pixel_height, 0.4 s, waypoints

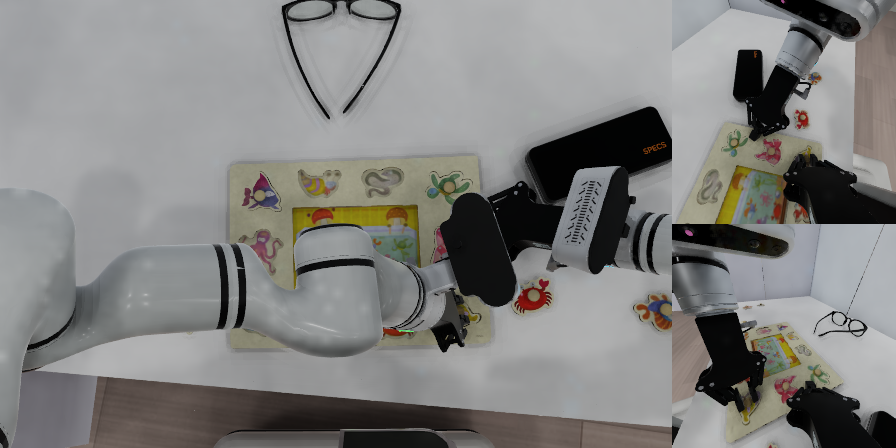R 125 831 201, -72 63 28, 36 0 93, 0. L 102 825 91, 38 92 3, 24 -7 -97, 16. Camera 852, -4 97 23, 100 4 0

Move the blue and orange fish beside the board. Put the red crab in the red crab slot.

R473219017499500499500 L460312027504500512499
